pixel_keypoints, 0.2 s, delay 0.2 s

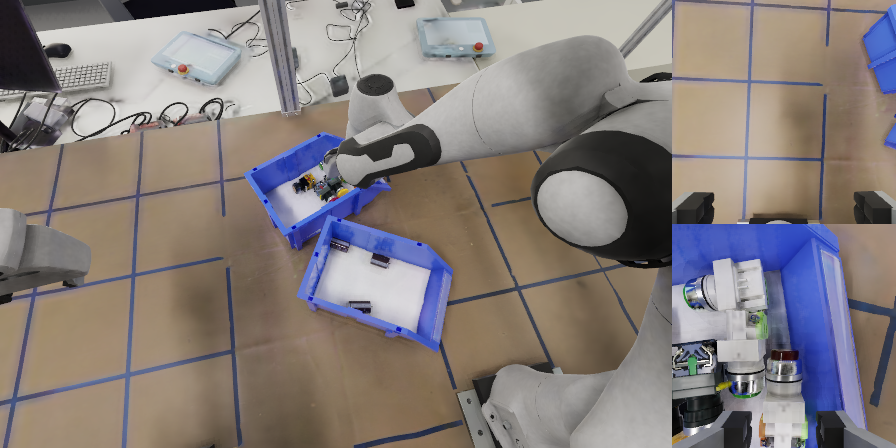R 61 -147 841, -4 40 92, 90 -39 21, 35. L -395 84 413, 2 41 91, 97 -23 9, 78. Camera 799, 0 -41 -91

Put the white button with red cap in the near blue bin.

R527379513513426511531416512
